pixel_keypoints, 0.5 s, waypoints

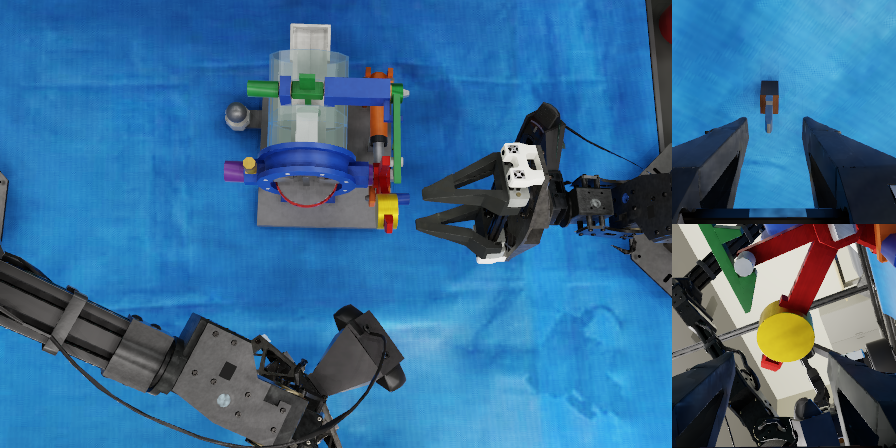R 96 -16 673, -100 -1 -4, -4 55 83, 46. L -48 200 733, 0 22 98, 59 79 -18, 23. Camera 809, 2 -21 -98

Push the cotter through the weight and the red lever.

R709478500599449503589501497 L449772521460773522450751515
